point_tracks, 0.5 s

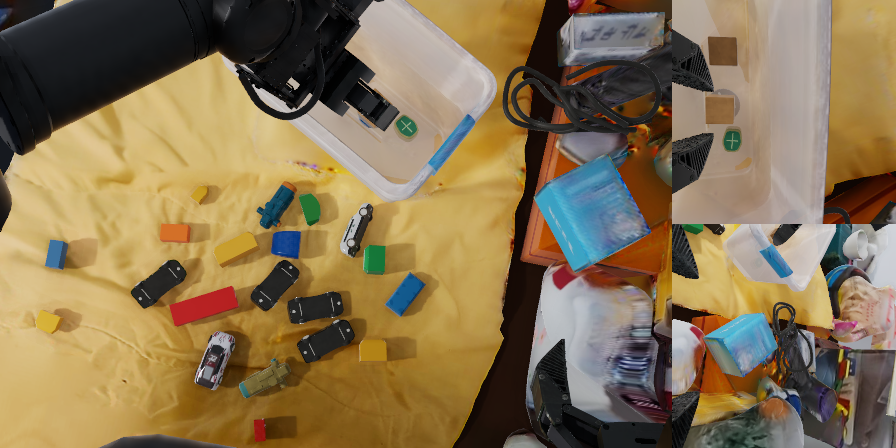R 251 97 762, 5 -68 73, 100 5 -2, 95. L 36 -142 962, 33 9 94, 71 63 -31, 40. Camera 993, 0 -18 -98
0: (640.5, 445.9, 0.674)
1: (548.5, 327.8, 0.764)
2: (675.1, 334.0, 0.761)
10: (332.3, 74.1, 0.849)
11: (386.4, 116.1, 0.952)
12: (348.1, 85.4, 0.971)

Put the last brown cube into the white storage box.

10: (312.3, 30.8, 0.738)
11: (378.6, 84.2, 0.840)
12: (332.9, 47.8, 0.860)
